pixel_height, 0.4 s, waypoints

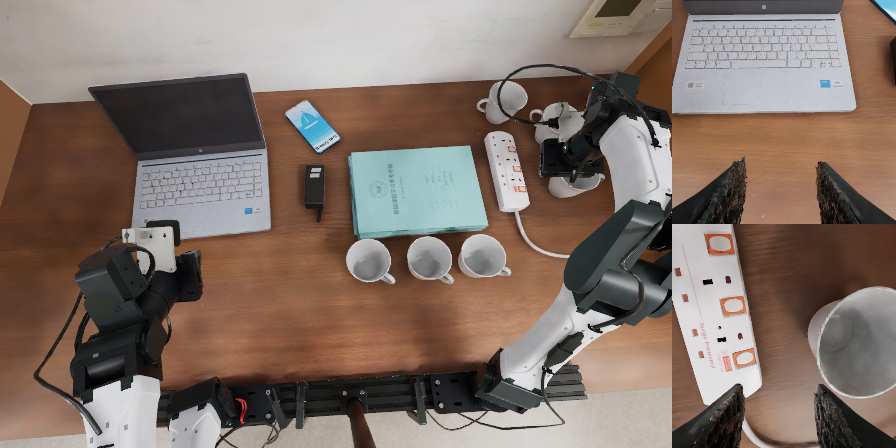R 457 674 382, 17 96 21, 98 -15 -10, 40. L -273 616 175, -4 71 70, 100 -1 7, 42. Camera 789, -1 93 36, 100 1 0

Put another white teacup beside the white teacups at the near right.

R567162127502509496501 L184257174500500500501
